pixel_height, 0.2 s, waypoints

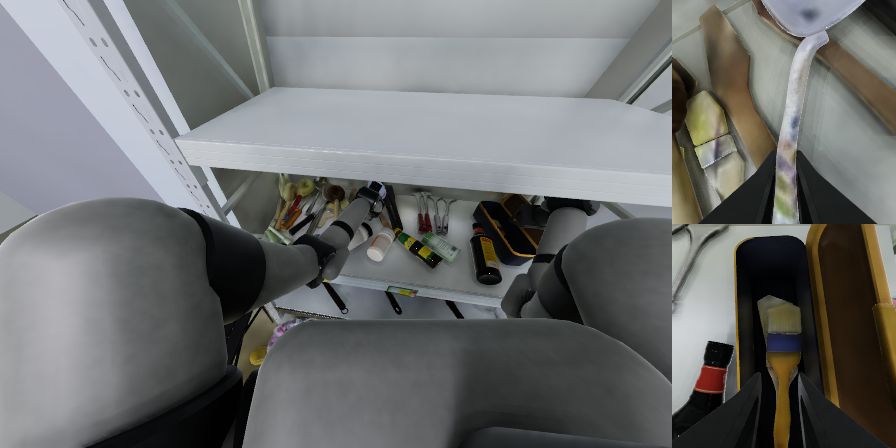R 620 449 458, 12 79 61, 98 -1 -18, 27. L 111 532 599, 7 76 65, 86 29 -43, 15. Base. Camera 563, 0 72 70, 100 0 0

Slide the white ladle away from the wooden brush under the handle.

R517220114500500500501 L362213020501499499520 B500500499
